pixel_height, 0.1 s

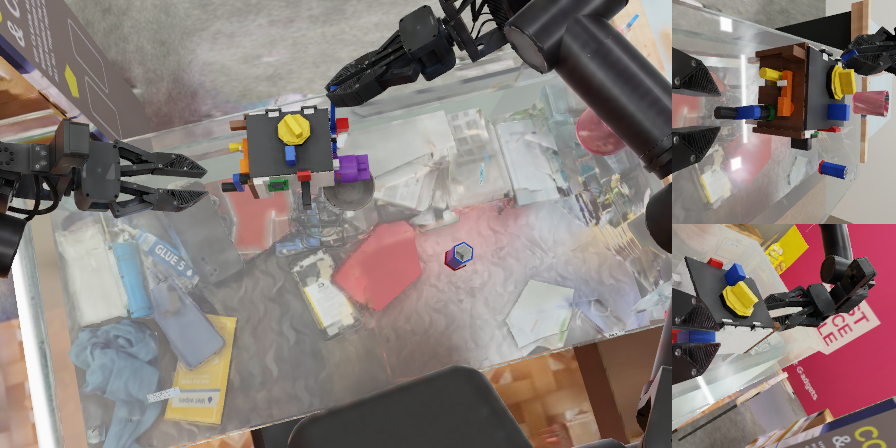R 3 852 356, -84 43 -33, -8 51 86, 10. L -198 916 245, 86 50 6, 10 -5 -99, 27. Camera 961, 0 98 20, 100 0 0

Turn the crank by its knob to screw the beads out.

R339093109500500500490 L197185043500500500501
